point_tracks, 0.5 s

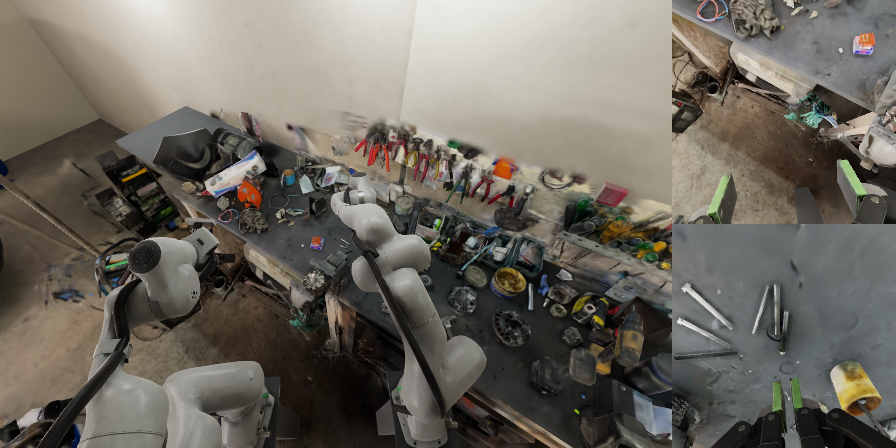R 136 65 1321, 12 79 60, 91 -32 24, 10. L -389 118 885, 0 15 99, 100 -3 0, 88. Camera 1152, -2 -63 -78
0: (362.2, 217.7, 1.249)
1: (361.0, 238.4, 1.318)
2: (366.4, 236.3, 1.325)
10: (199.3, 258.9, 0.766)
11: (234.1, 259.3, 0.885)
12: (201.3, 260.4, 0.884)

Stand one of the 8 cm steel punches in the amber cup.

0: (358.7, 222.8, 1.249)
1: (354.8, 239.1, 1.338)
2: (360.7, 238.2, 1.341)
